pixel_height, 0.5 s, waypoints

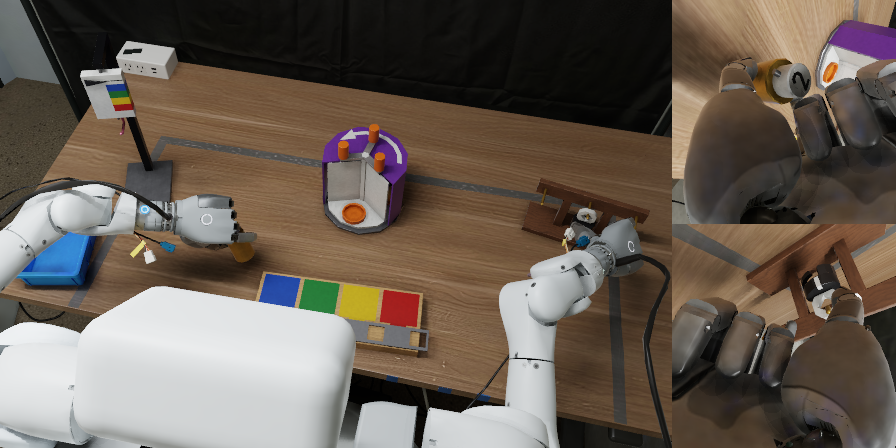R 488 976 688, 1 71 70, -100 -1 2, 53, tips -26 -125 246, -23 -191 247, -3 -139 141, 17 -141 135, 35 -148 125. L -197 1020 700, 20 82 53, 94 -32 13, 37, tips -62 142 224, -62 192 226, -30 149 127, -9 151 124, 10 157 116. Camera 1093, 0 81 58, 100 0 0

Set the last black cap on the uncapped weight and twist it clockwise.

R593230117500500500499 L253230076527529520463i500500500r500500500
